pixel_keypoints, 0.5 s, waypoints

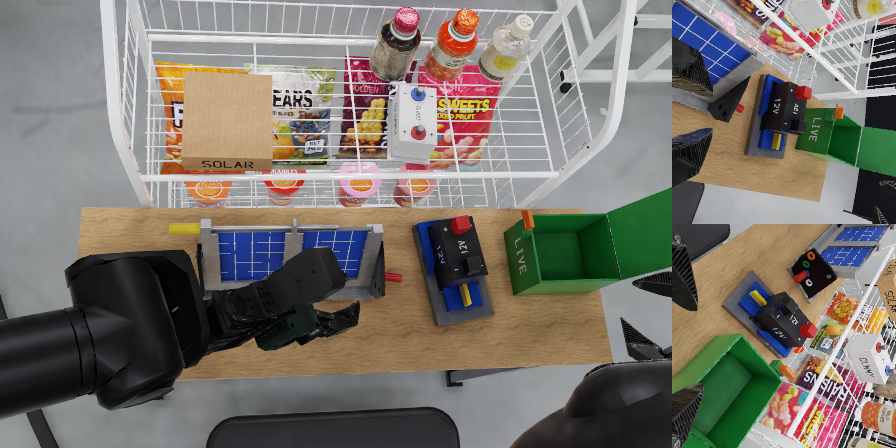R 408 114 845, -67 -21 71, 62 -68 38, 76. L 16 92 799, 58 -4 81, 41 88 -25, 32. Camera 854, 14 -32 -94

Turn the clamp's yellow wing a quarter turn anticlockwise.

R724676581649631606698606587 L455622500521631499503574500
